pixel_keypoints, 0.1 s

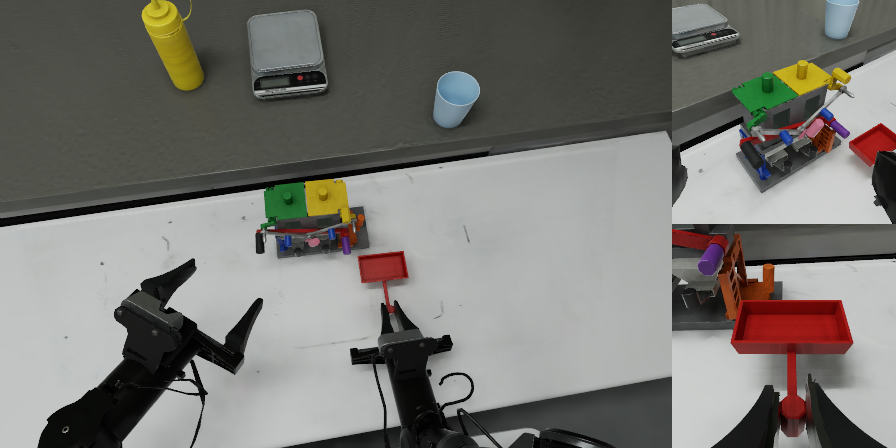R 92 147 736, -14 -70 70, 99 -11 9, 12. L -149 86 565, 46 -61 65, 87 46 -19, 98. Camera 794, 0 -38 -92

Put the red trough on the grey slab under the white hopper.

R552734505531635505543633504 L318711500424634499348565501
